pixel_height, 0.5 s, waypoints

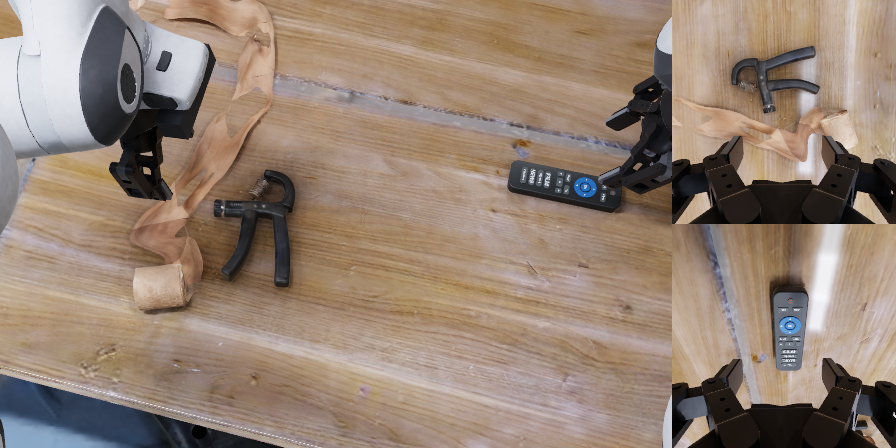R 326 941 528, -44 89 11, -23 0 -97, 70. L -178 874 478, 16 99 -4, -23 0 -97, 70. Camera 1043, 0 91 42, 100 0 0

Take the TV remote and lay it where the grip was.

R618156112499500500499 L172160170500500500501
